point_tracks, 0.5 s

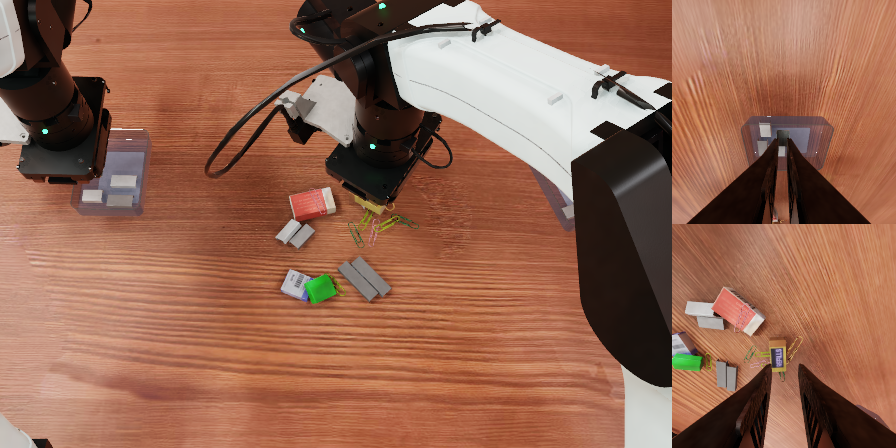R 43 -44 726, -1 36 93, 55 -78 30, 29. L -253 -60 740, -2 36 93, 2 -93 36, 12. Camera 701, 1 -38 -92
0: (387.3, 123.1, 0.614)
1: (365.0, 199.6, 0.719)
2: (391.0, 162.7, 0.734)
10: (50.0, 105.7, 0.628)
11: (93.3, 152.0, 0.745)
12: (89.0, 179.6, 0.734)

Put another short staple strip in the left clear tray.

0: (382.9, 125.8, 0.613)
1: (359.1, 203.2, 0.717)
2: (385.8, 166.2, 0.733)
10: (49.8, 104.6, 0.626)
11: (93.2, 153.1, 0.743)
12: (89.7, 175.1, 0.734)
